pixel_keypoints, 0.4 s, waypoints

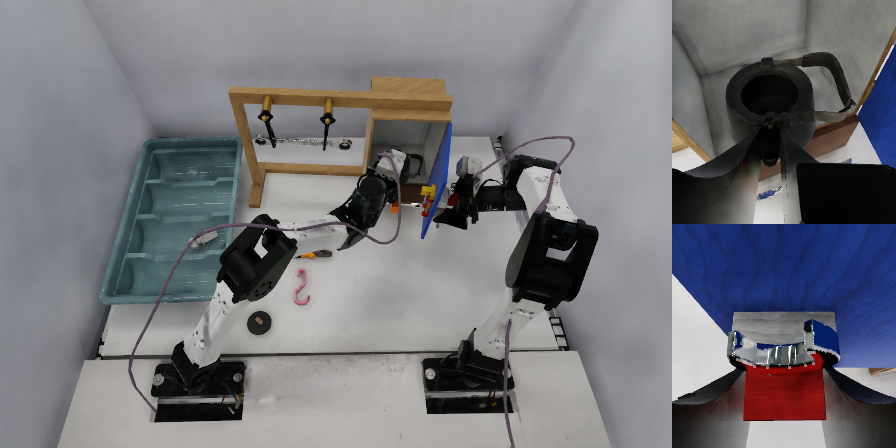R 248 -33 918, -91 2 41, 21 -83 52, 46. L 140 -130 999, 41 -73 55, 91 37 -18, 16. Camera 942, 1 -53 -85

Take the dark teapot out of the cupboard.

R656477501602484513602474487 L538471496558423494550419492
